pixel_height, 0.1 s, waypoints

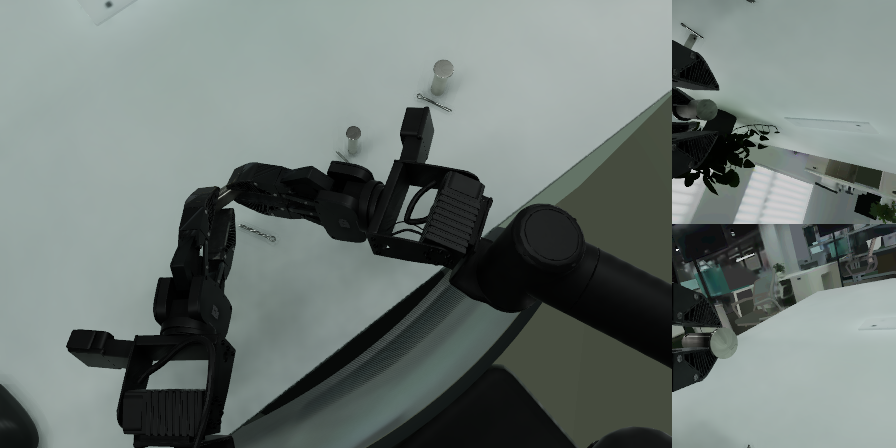R -104 854 264, -91 34 25, 25 91 -34, 19. L -139 855 244, 9 31 95, -26 -91 33, 40. Camera 1002, 0 97 25, 100 0 0

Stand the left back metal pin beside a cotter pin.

R256185143501499500481 L210219146499500501506
